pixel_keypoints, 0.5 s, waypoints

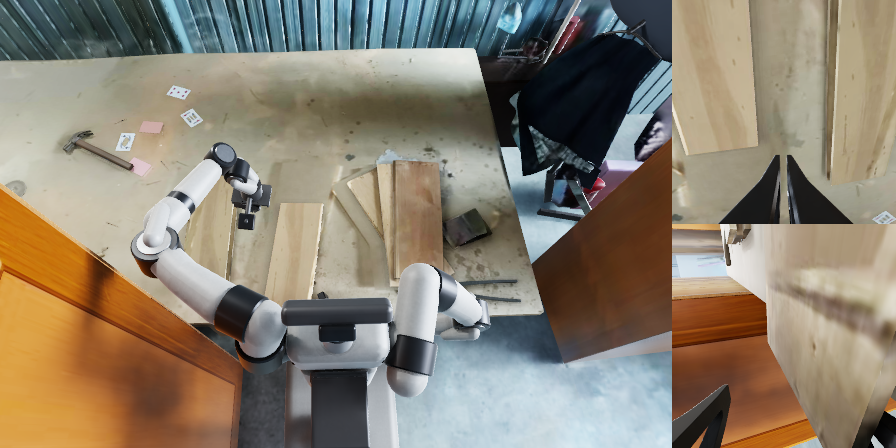R -127 320 1261, -94 9 34, 34 45 82, 73. L -239 -44 1200, -11 45 89, -99 -10 -7, 4. Camera 1292, -2 -46 -89

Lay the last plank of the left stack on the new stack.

R497656502457652510463658483 L416446500415477500421478500
